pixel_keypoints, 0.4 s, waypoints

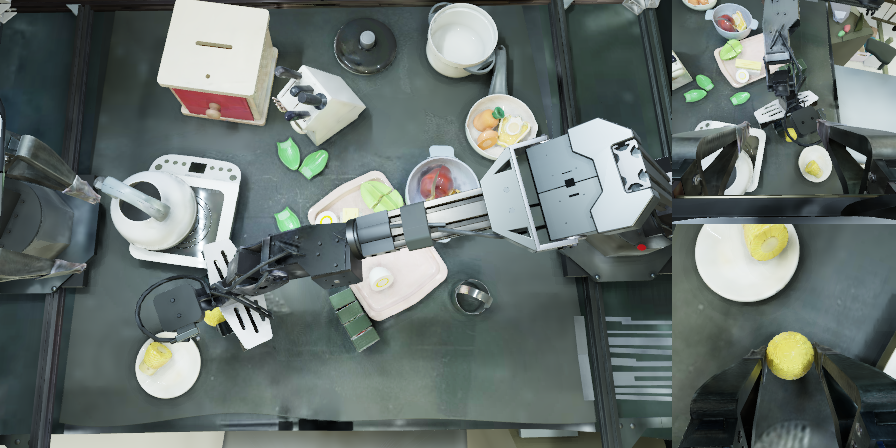R -185 136 659, -55 45 71, -43 -87 22, 32. L -235 6 391, 67 28 69, 0 92 -38, 59. Camera 708, 1 -20 -98

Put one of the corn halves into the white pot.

R433521330408591371401549373 L104442501
